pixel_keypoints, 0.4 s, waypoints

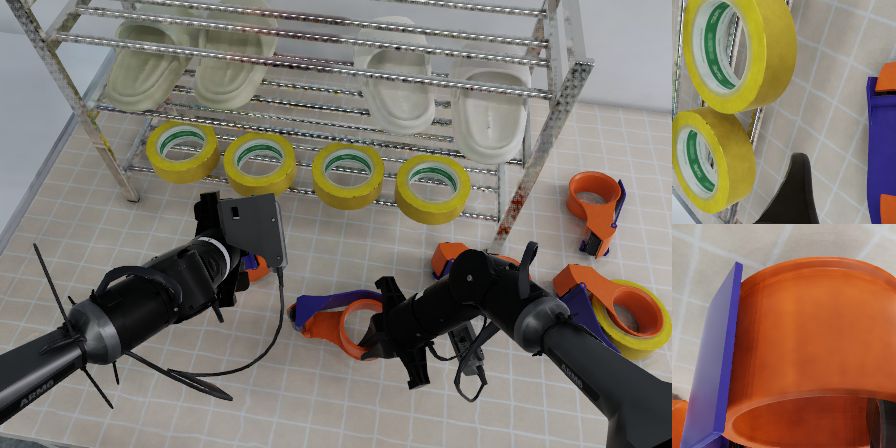R 47 172 713, -53 51 68, 27 86 -44, 8. L -143 19 716, 2 -17 99, 11 98 16, 69. Camera 768, 0 -55 -84

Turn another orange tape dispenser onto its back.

R576644545520688530523708533 L392489594414497580411413568
